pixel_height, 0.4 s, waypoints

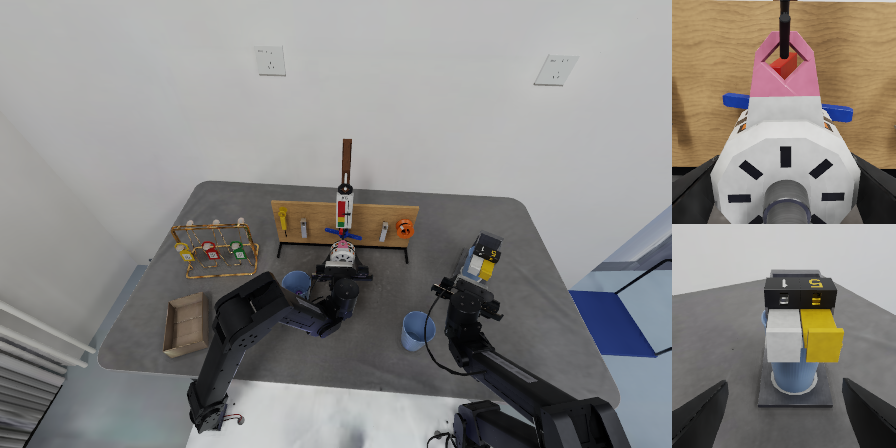R 372 699 407, 50 26 83, 86 0 -52, 69. L 26 719 511, 3 10 99, 100 -2 -3, 74. Camera 845, 1 75 67, 100 -1 0

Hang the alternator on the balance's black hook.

R470284146500500500501 L343258120498502502488
